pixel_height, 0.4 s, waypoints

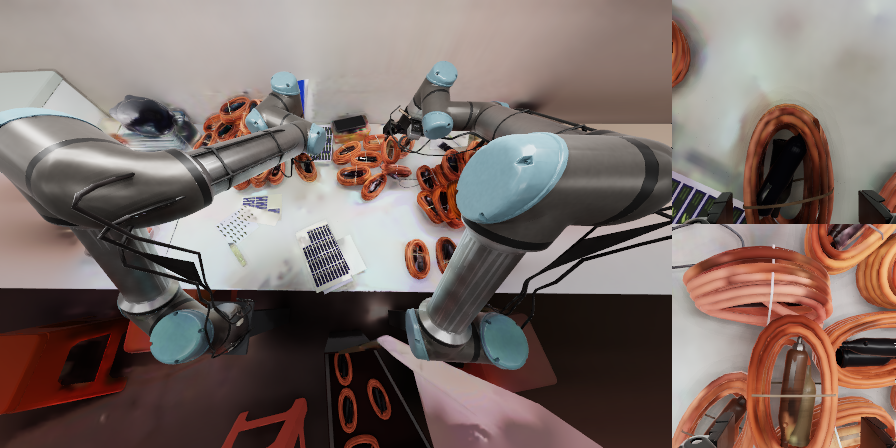R 248 652 648, -15 97 18, -98 -17 7, 88. L -147 670 574, 0 100 0, -88 0 -47, 88. Camera 758, -1 93 38, 100 1 0

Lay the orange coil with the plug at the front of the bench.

R391148059500500500500 L305167030
